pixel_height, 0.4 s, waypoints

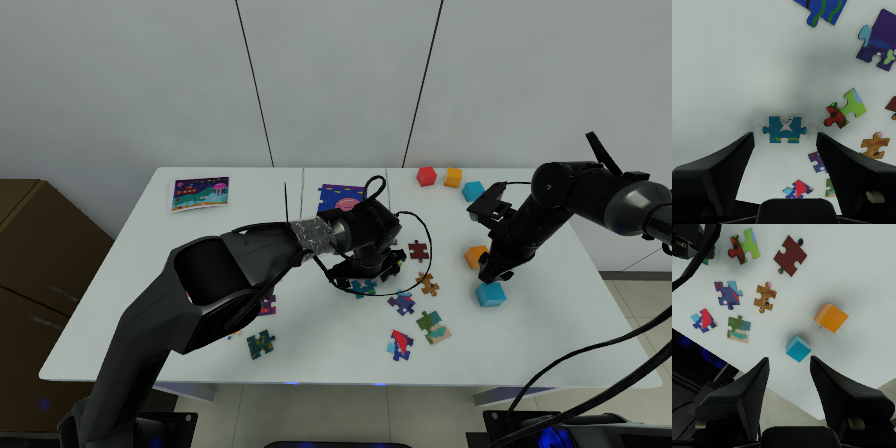R 295 490 259, 0 100 -2, 74 1 67, 52. L 58 584 278, 0 100 -1, 96 0 29, 80. Camera 617, -1 80 60, 100 1 0

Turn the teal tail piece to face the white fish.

R493268127500500500499 L365282031501500500501
